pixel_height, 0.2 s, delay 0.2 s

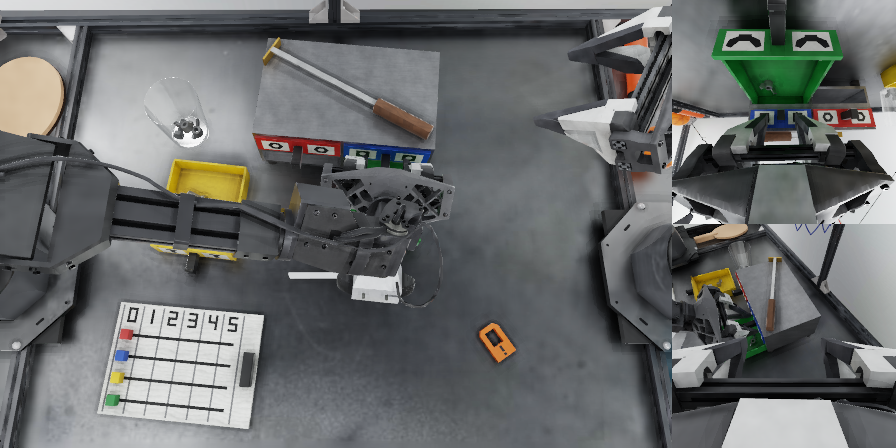R 220 423 267, -68 62 40, 50 -1 87, 76. L 60 600 262, 8 70 71, -99 0 10, 46. Camera 688, -1 96 29, 100 1 0

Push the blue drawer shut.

R564086265500500500500 L385171092500501499501
